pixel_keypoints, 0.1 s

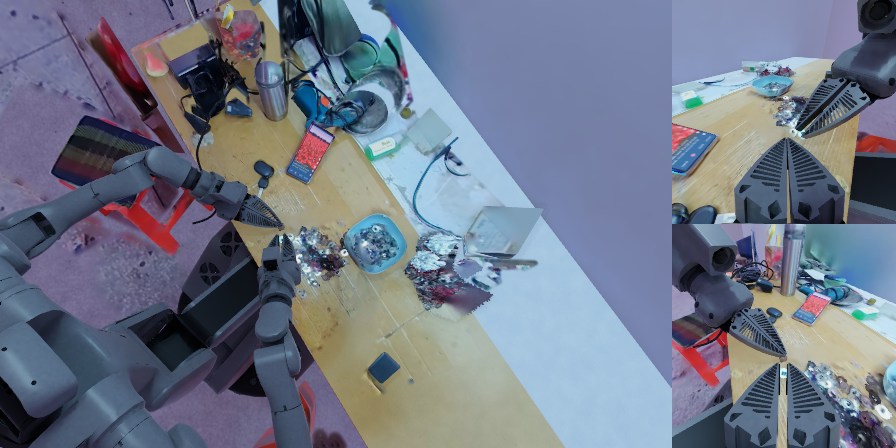R -144 41 1294, -5 -57 82, 99 -13 -3, 12. L -158 0 1314, 78 44 44, -39 90 -21, 0. Camera 1294, 0 -24 -97

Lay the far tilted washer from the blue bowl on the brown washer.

R444565500441522500451521500 L403469500440505500443495500
